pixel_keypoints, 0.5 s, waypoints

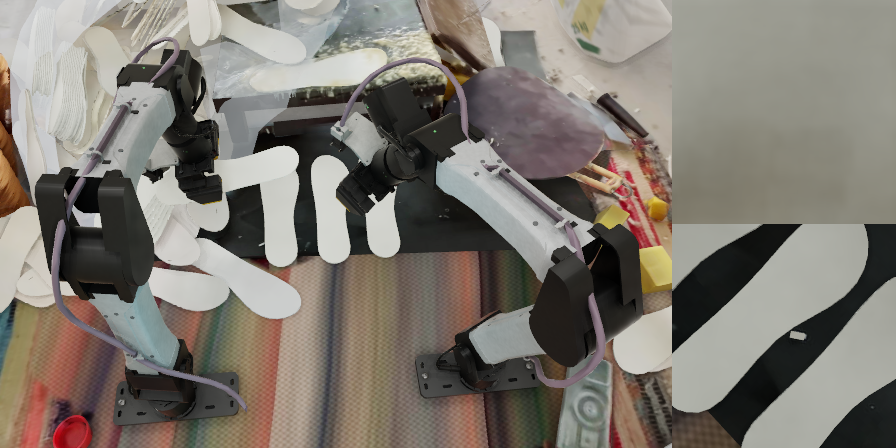R 50 -79 855, -33 8 94, 64 -71 28, 84. L -219 -87 909, 13 41 90, -15 -89 43, 75. Camera 893, -1 -51 -86

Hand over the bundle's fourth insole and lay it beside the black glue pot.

R553387494497458477523379490 L387357493414386491408450493
